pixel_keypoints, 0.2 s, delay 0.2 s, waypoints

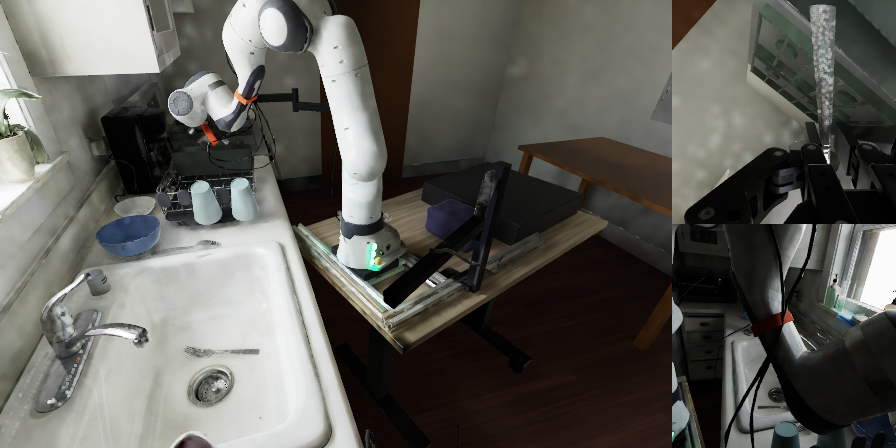R -480 -373 1296, -14 -12 98, -71 70 -2, 18. Camera 605, 0 -86 -51

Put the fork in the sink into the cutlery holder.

R364346533374349529370355530
